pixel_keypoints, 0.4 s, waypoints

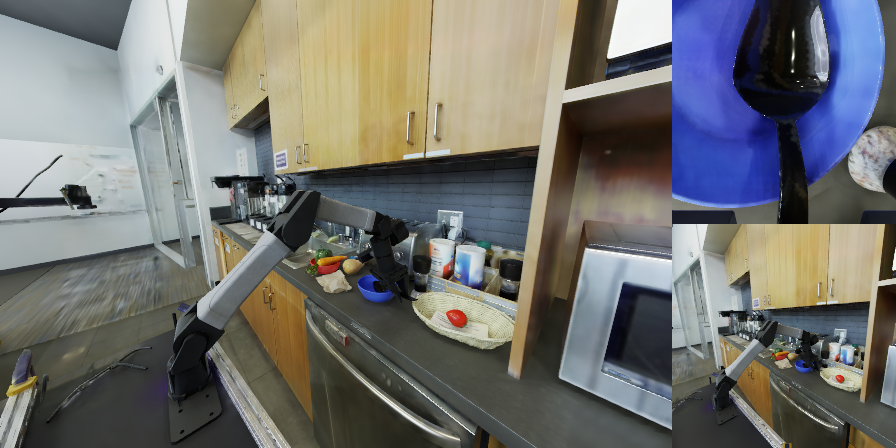R 204 222 647, 31 89 32, 86 -41 30, 22. Camera 397, -3 -98 -19

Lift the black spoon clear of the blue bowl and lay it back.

R558558499564610505569605495
